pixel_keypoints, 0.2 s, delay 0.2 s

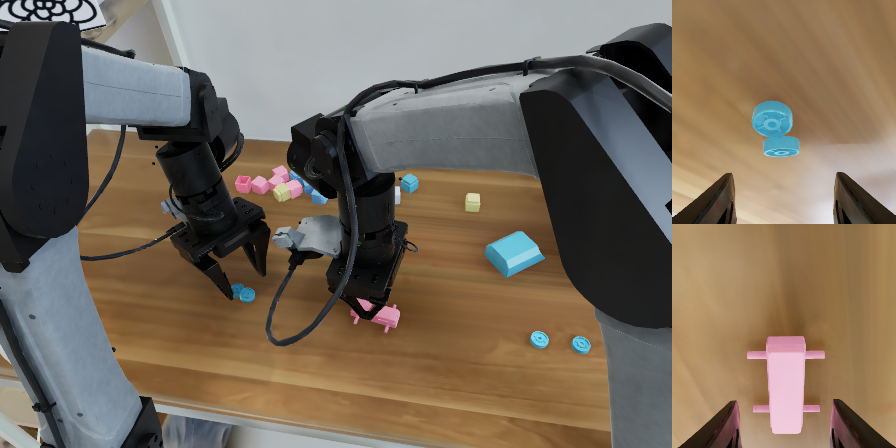R 42 89 618, 7 70 71, 35 -69 63, 44. L -122 70 652, 25 81 52, 73 -52 45, 49. Camera 554, -6 -69 -73

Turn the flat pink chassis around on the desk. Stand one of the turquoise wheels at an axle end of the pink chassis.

R535517513530644514544588509 L373476510428569507387611511
